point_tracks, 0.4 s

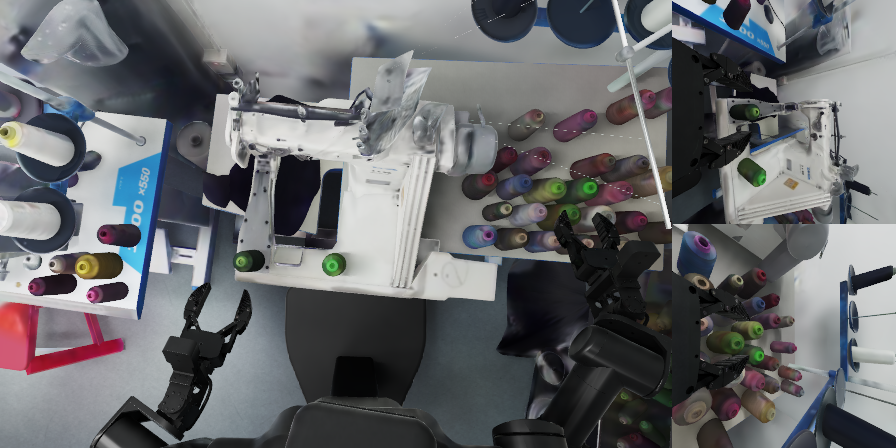R 547 -16 905, 8 -76 64, 100 7 -4, 66. L -233 142 860, 17 -76 63, 98 18 -6, 75. Camera 1202, -5 -7 -100
0: (597.3, 260.9, 0.829)
1: (559.8, 215.6, 0.907)
2: (599.1, 218.2, 0.904)
10: (205.7, 343.4, 0.784)
11: (248.5, 294.6, 0.857)
12: (205.4, 286.3, 0.863)

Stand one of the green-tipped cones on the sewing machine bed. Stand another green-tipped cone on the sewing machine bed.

0: (601.9, 258.7, 0.831)
1: (565.7, 213.3, 0.909)
2: (604.6, 216.8, 0.905)
10: (205.7, 343.5, 0.784)
11: (248.7, 294.7, 0.857)
12: (205.2, 286.3, 0.863)
